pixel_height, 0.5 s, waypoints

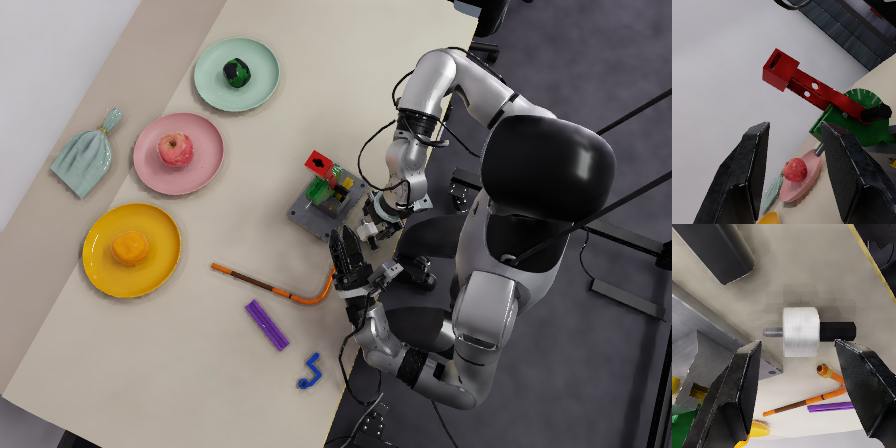R 73 926 285, -27 96 -10, 39 2 -92, 50. L 9 801 232, -28 -32 91, 50 75 42, 33. Camera 972, 0 96 30, 100 0 0

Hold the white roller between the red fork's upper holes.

R372226042499499500501 L341234170500500500500
